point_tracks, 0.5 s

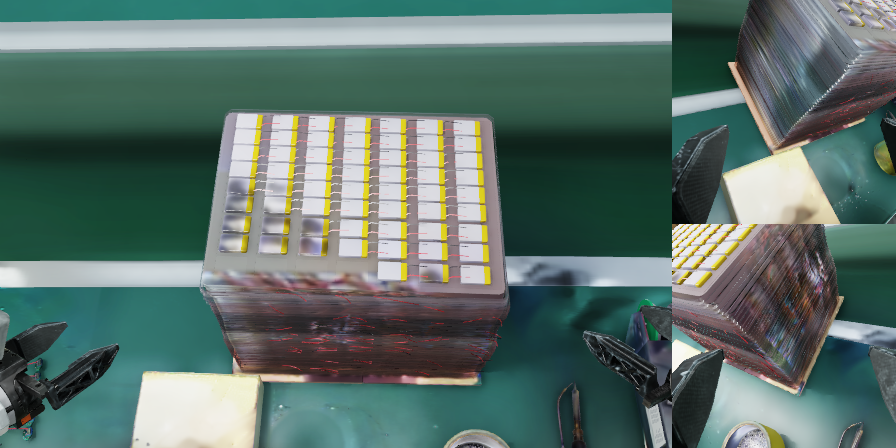R 275 98 724, -56 -43 71, 82 -19 54, 82. L -245 114 728, 61 -44 66, 78 19 -60, 82. Camera 925, -3 -51 -86
0: (739.5, 400.3, 0.639)
1: (588.3, 340.1, 0.697)
2: (653.8, 312.1, 0.751)
10: (-34.2, 416.3, 0.649)
11: (113.8, 357.2, 0.697)
12: (53.2, 326.9, 0.758)

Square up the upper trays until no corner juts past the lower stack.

0: (739.5, 400.7, 0.640)
1: (588.3, 341.0, 0.698)
2: (654.3, 313.2, 0.752)
10: (-30.3, 410.6, 0.652)
11: (117.2, 353.0, 0.701)
12: (56.3, 323.0, 0.762)
